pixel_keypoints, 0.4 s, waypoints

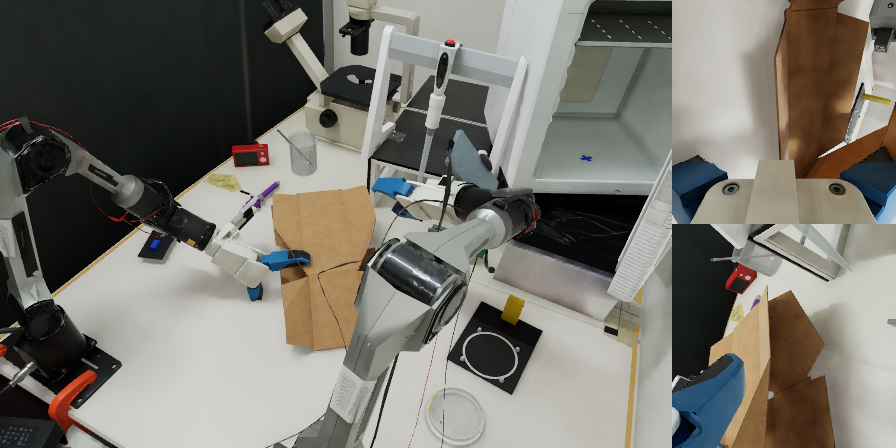R 100 -53 961, -52 -17 84, 64 58 51, 50. L -90 128 1026, 82 47 32, 57 -64 -52, 2. Camera 820, -1 -72 -69

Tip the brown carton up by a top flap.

R595471500543442502562473499 L403555501457593499453600496
